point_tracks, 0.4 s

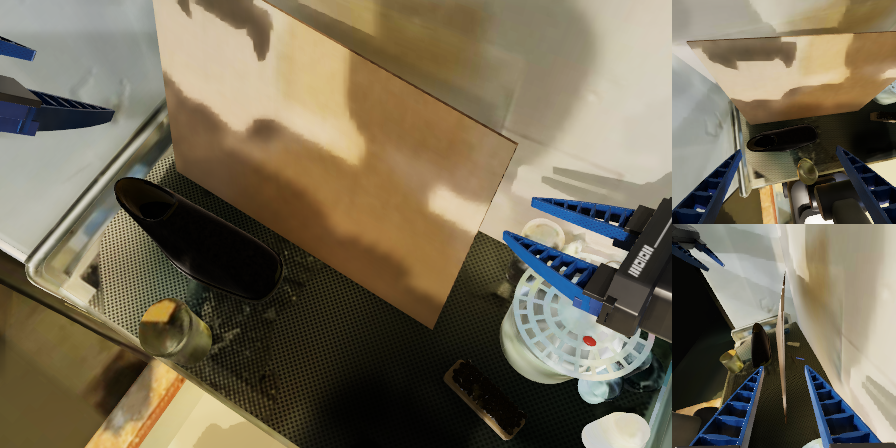R 166 1 434, -74 -37 57, 66 -59 48, 45. L -216 -109 395, 43 -2 90, 76 54 -35, 101. Camera 659, -9 -43 -90
0: (693.2, 286.7, 0.366)
1: (513.4, 248.2, 0.418)
2: (550.1, 202.7, 0.449)
10: (-142.9, 32.8, 0.287)
11: (102.8, 119.6, 0.374)
12: (12.9, 49.2, 0.416)

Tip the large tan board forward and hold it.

0: (682.3, 279.7, 0.369)
1: (505.1, 242.6, 0.421)
2: (541.7, 198.1, 0.452)
